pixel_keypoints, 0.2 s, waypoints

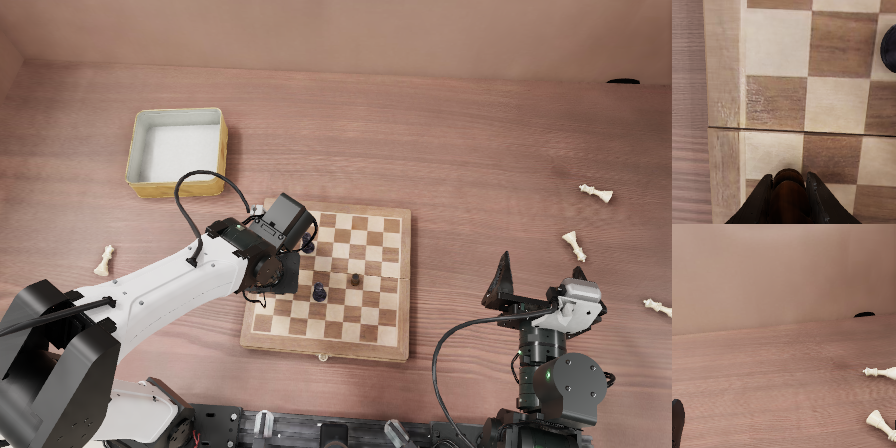R 293 63 656, 19 -87 45, 98 20 -2, 96. L -110 93 799, -1 23 97, 100 6 0, 18. Camera 809, 0 -43 -90

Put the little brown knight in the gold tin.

R703689500 L422535435443549446429548447
